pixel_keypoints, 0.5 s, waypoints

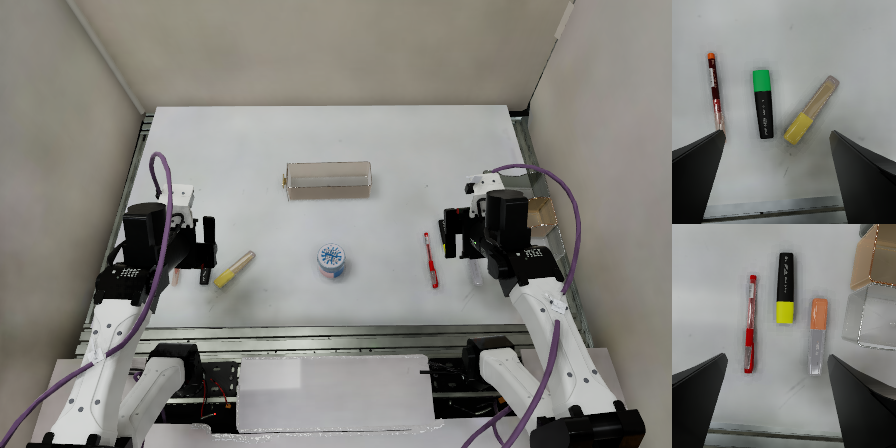R 278 28 869, -4 -29 96, 99 -11 1, 81. L -296 44 855, 6 -33 94, 100 7 -4, 81. Camera 929, 0 -50 -86

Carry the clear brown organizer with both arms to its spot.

done
